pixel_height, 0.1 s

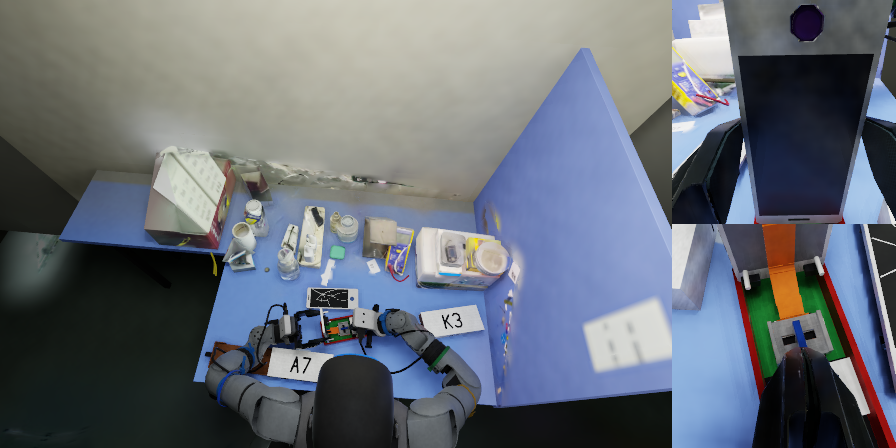R 62 985 223, -74 67 8, 9 -1 100, 0. L -22 923 212, 98 -11 15, 15 1 -99, 64. Camera 1026, 1 87 50, 100 -2 0

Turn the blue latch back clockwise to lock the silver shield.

R353327043500499504500 L323326103500500500489
